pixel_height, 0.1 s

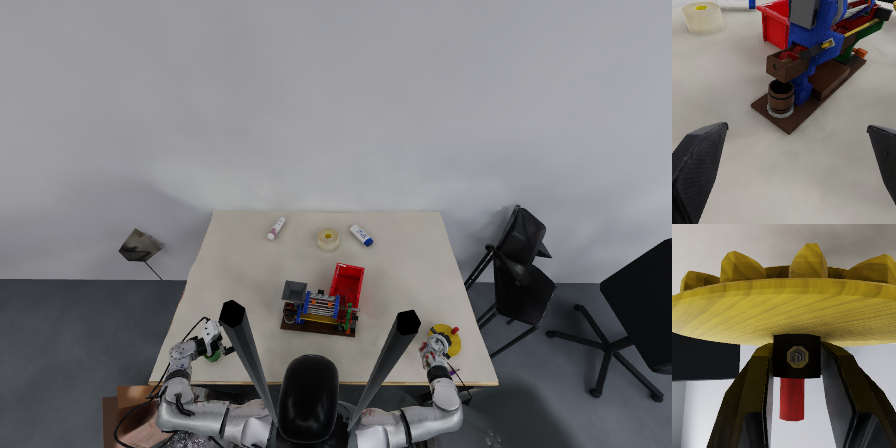R 403 998 330, 61 66 44, -59 0 81, 22. L -302 893 320, 78 32 53, 57 -2 -82, 81. Camera 1061, 1 76 65, 100 -1 0

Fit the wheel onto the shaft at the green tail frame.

R444335077496505520478 L240330167500500500501
